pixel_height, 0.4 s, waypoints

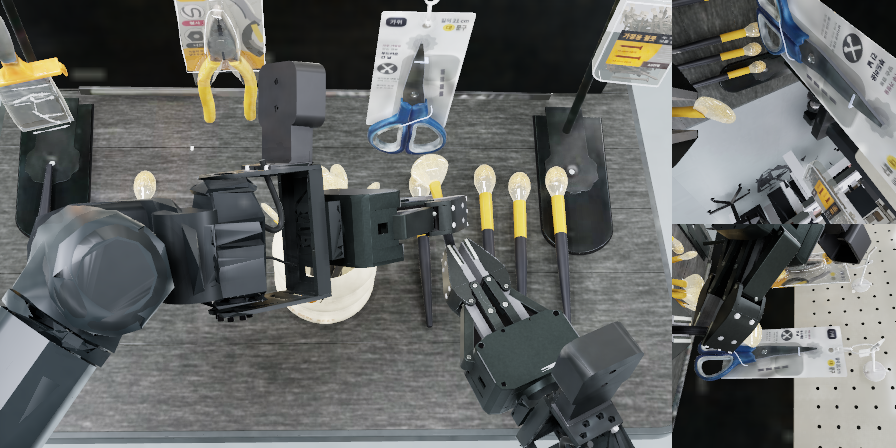R 126 678 322, -43 5 90, 90 5 43, 7. L 105 655 359, 79 47 40, 61 -68 -41, 23. Camera 875, 2 88 47, 100 -3 0

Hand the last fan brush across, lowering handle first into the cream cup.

R463264198500500500493 L441210217501499500477
